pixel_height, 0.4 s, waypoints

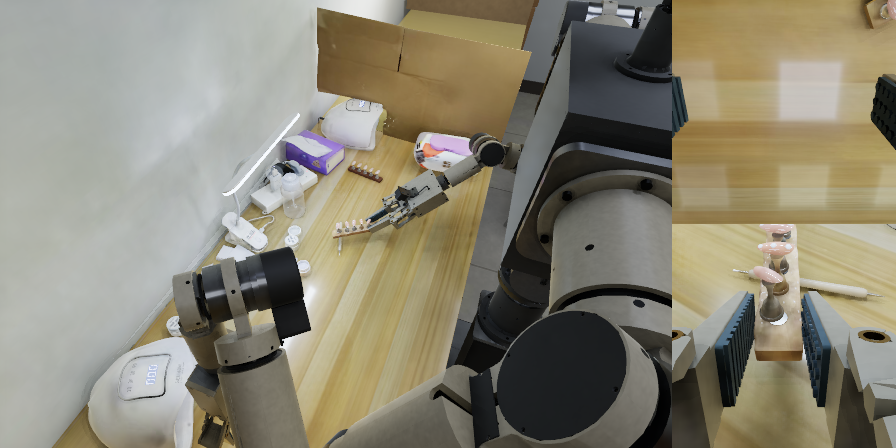R 91 729 716, -82 55 -16, -19 -1 98, 21. L -143 657 240, 1 100 2, 37 -2 93, 76. Camera 786, 0 71 70, 100 0 0

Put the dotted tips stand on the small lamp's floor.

R376187069499551496487
